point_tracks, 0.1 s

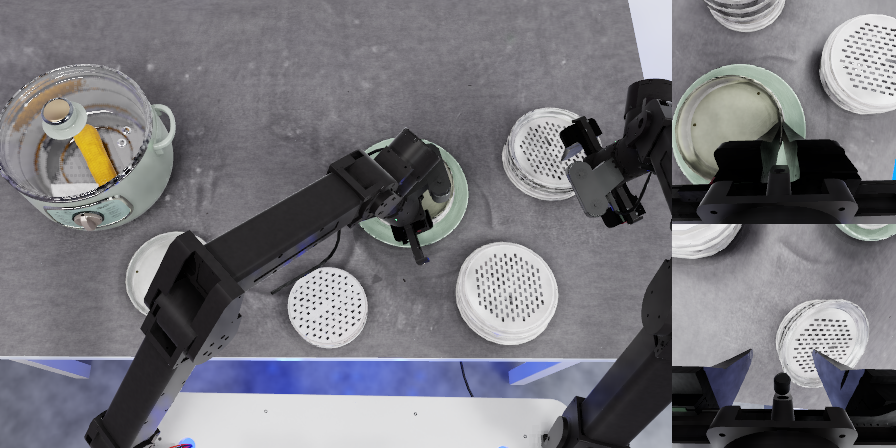R 390 -66 914, -9 18 98, -40 -90 13, 86. L 132 -4 907, 46 22 86, 25 90 -36, 3. Camera 884, -2 -37 -93
0: (624.5, 160.4, 0.797)
1: (596.4, 212.5, 0.907)
2: (565.6, 152.9, 0.921)
10: (391.3, 202.2, 0.803)
11: (421.9, 227.7, 0.903)
12: (417.5, 214.8, 0.911)

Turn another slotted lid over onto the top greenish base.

0: (624.5, 160.4, 0.797)
1: (590.6, 201.3, 0.910)
2: (571.2, 163.8, 0.919)
10: (391.5, 202.5, 0.804)
11: (422.9, 231.8, 0.901)
12: (416.1, 211.9, 0.914)
